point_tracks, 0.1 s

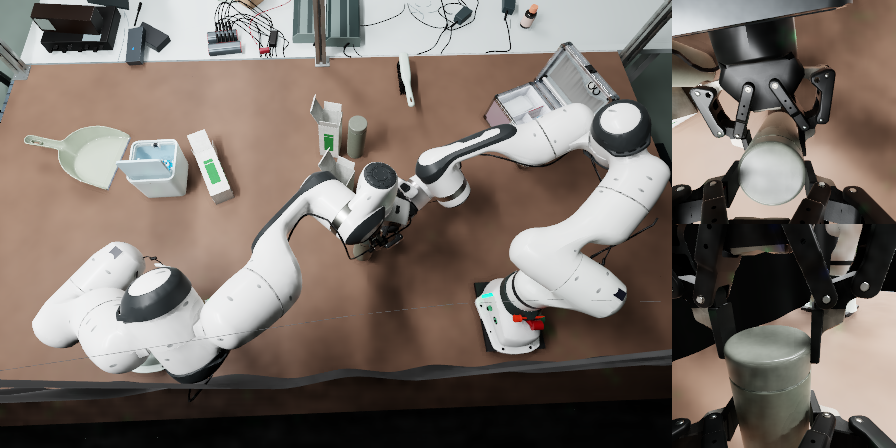R 84 56 1191, -73 68 4, -65 -71 28, 62. L 85 33 1136, -1 37 93, 53 79 -31, 61. Camera 1226, 1 -38 -93
0: (393.6, 215.2, 1.186)
1: (373.3, 252.8, 1.180)
2: (354.9, 232.9, 1.203)
10: (369.8, 219.4, 1.025)
11: (374.0, 247.0, 1.124)
12: (358.1, 224.3, 1.149)

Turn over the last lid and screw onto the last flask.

0: (393.3, 215.9, 1.185)
1: (368.6, 248.7, 1.184)
2: (359.2, 238.6, 1.196)
10: (369.8, 218.6, 1.026)
11: (367.2, 241.6, 1.130)
12: (365.0, 228.5, 1.145)
